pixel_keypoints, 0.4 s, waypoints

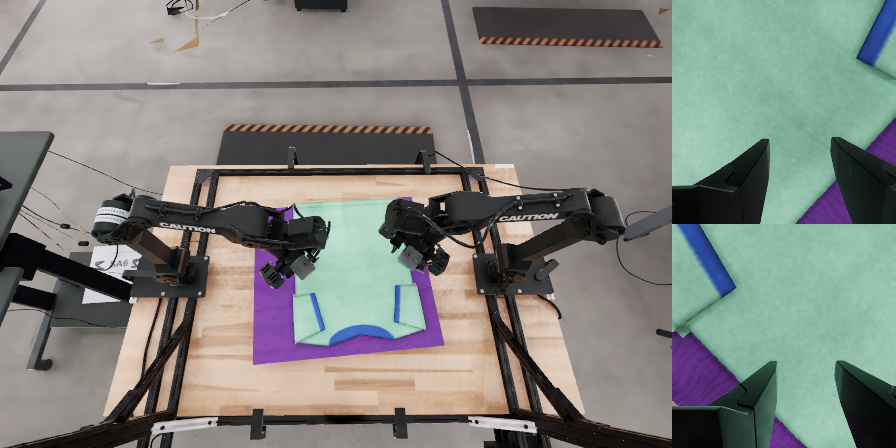R 165 77 806, -31 43 84, -80 -60 1, 31. L -75 98 801, 35 39 85, -71 70 -3, 31. Camera 928, -1 -42 -91

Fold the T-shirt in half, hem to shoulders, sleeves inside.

R586461565567504554557477567 L440477571460516558468487570
